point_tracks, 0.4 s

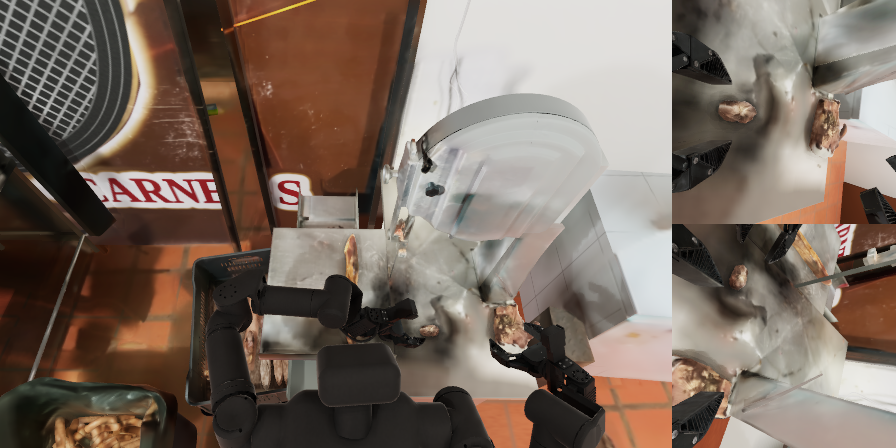R 464 291 1088, -31 -29 91, 92 -33 21, 108. L 246 314 1187, 74 24 62, 18 82 -54, 67. Camera 1735, 1 -55 -83
0: (538.5, 355.5, 0.980)
1: (485.2, 338.9, 1.075)
2: (523.9, 320.8, 1.102)
10: (391.8, 325.2, 1.112)
11: (422.4, 342.9, 1.163)
12: (414.0, 314.9, 1.210)

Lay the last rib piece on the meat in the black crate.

10: (403.3, 326.2, 1.158)
11: (433.2, 344.0, 1.204)
12: (425.3, 316.5, 1.252)
